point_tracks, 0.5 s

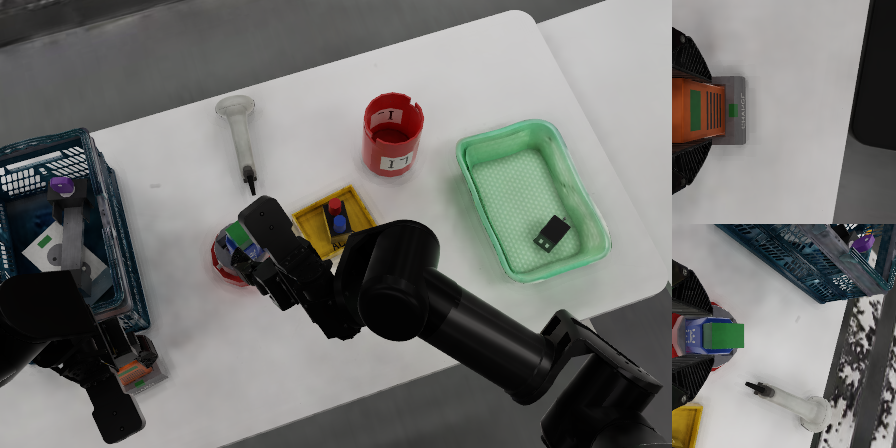R -118 34 1065, -46 -23 86, 75 -61 24, 32. L -310 213 1081, 0 36 93, -88 44 -17, 48. Camera 1166, 0 -36 -93
0: (287.8, 270.4, 0.962)
1: (240.6, 258.5, 1.059)
2: (268.6, 236.3, 1.072)
10: (102.2, 352.2, 0.969)
11: (105.1, 378.9, 1.075)
12: (147.6, 357.0, 1.087)

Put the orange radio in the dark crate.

0: (288.2, 280.7, 0.938)
1: (214.5, 282.8, 1.010)
2: (266.7, 247.4, 1.055)
10: (83.3, 348.0, 0.911)
11: (106.6, 367.2, 1.022)
12: (122.0, 359.0, 1.025)
